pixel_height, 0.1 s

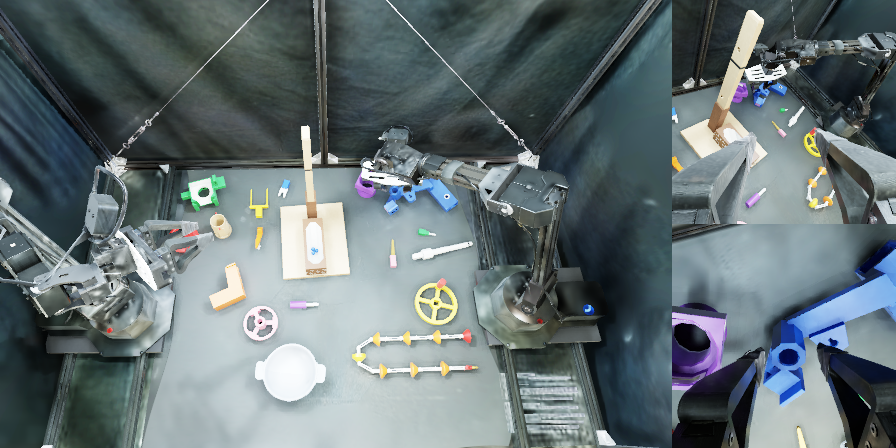R 174 987 571, 22 96 17, 96 -19 -22, 39. L -214 636 282, 76 27 59, 64 -46 -61, 45. Camera 1043, 1 90 43, 100 -2 0

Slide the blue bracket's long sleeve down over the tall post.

R395191042498500498499 L199233408
